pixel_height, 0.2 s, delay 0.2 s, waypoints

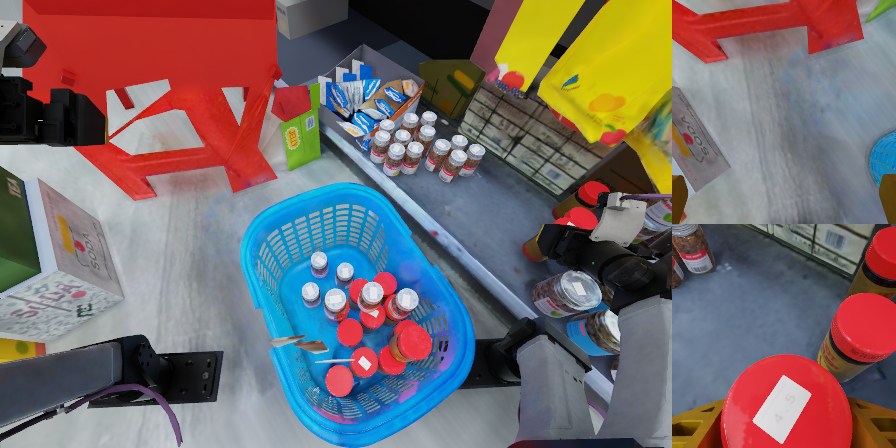R 435 441 232, 19 62 77, 97 -2 -22, 50. L -355 259 275, -2 88 47, 100 1 3, 93. Camera 694, 2 87 49, 100 -2 0

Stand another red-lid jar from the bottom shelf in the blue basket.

R500206311493447502458 L057134435
